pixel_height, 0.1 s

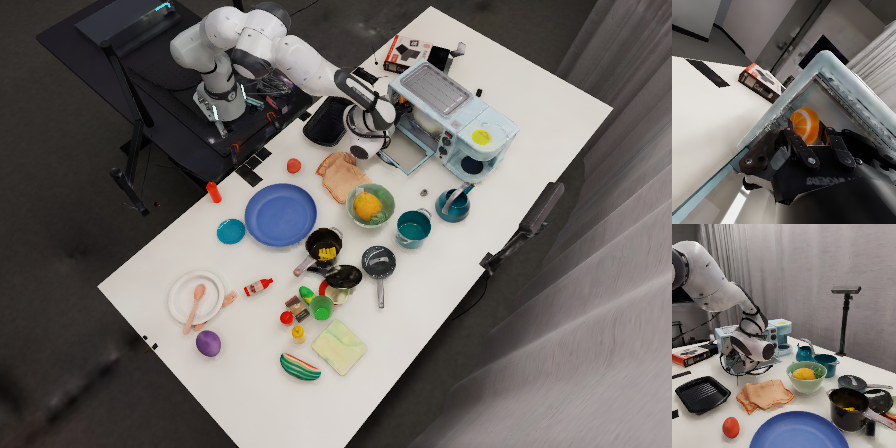R 264 1260 1159, 53 16 83, 69 -65 -31, 42. Camera 1380, 0 89 45, 100 0 0

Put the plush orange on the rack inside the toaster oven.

R406100121500500500521
